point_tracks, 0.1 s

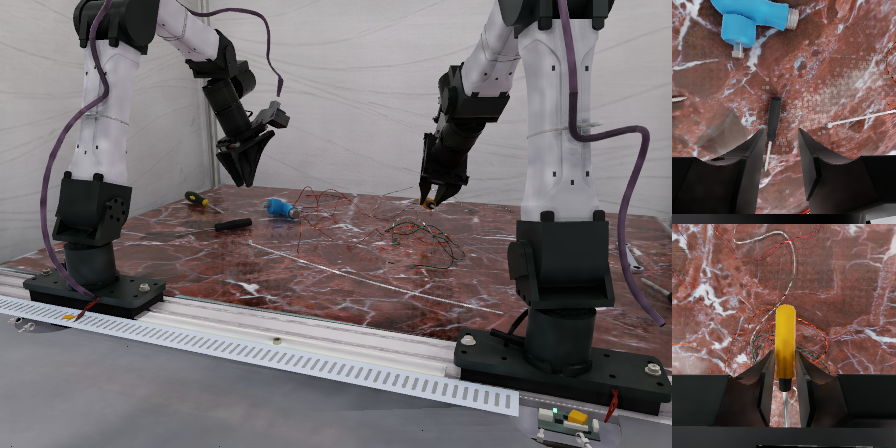R 177 -50 966, -13 44 89, 98 21 4, 20. L -185 -93 1052, 38 84 39, 64 6 -77, 32. Camera 311, -1 -96 -28
0: (451.3, 162.6, 0.859)
1: (419.6, 195.0, 0.965)
2: (440.4, 199.5, 0.967)
10: (218.5, 125.0, 1.006)
11: (252.5, 178.4, 1.032)
12: (239.7, 178.5, 1.073)

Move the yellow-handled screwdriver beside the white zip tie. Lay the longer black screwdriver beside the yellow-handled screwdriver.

0: (451.5, 164.1, 0.859)
1: (423.3, 198.0, 0.964)
2: (436.9, 201.0, 0.966)
10: (215.9, 137.0, 1.004)
11: (241.8, 195.4, 1.019)
12: (229.3, 192.1, 1.071)
